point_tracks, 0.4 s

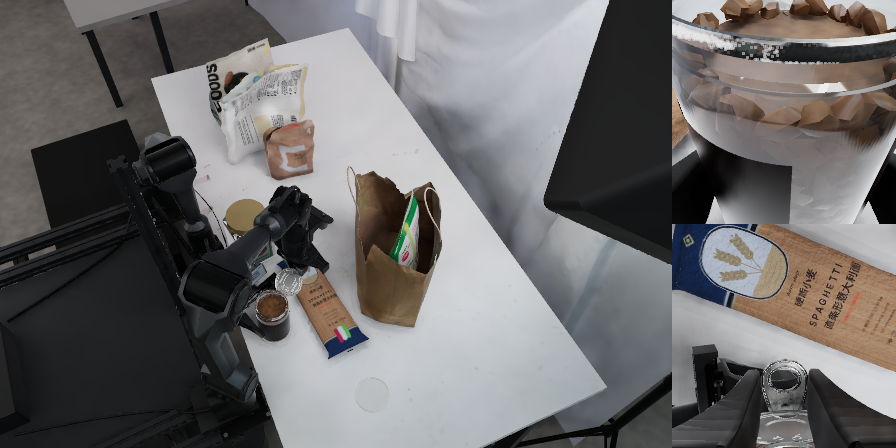R -83 93 1245, 0 59 81, 78 50 -37, 22. L -147 222 1294, 69 72 -6, -65 59 -47, 74. Camera 1217, 0 -59 -81
0: (295.2, 234.6, 1.148)
1: (291.2, 261.0, 1.252)
2: (305.8, 271.1, 1.237)
10: (236.5, 282.5, 1.301)
11: (257.4, 334.3, 1.272)
12: (286.2, 307.0, 1.316)

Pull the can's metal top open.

0: (292.3, 240.2, 1.150)
1: (292.2, 267.8, 1.251)
2: (298.8, 272.9, 1.244)
10: (235.5, 282.2, 1.302)
11: (262.6, 328.0, 1.283)
12: (279.1, 312.5, 1.307)
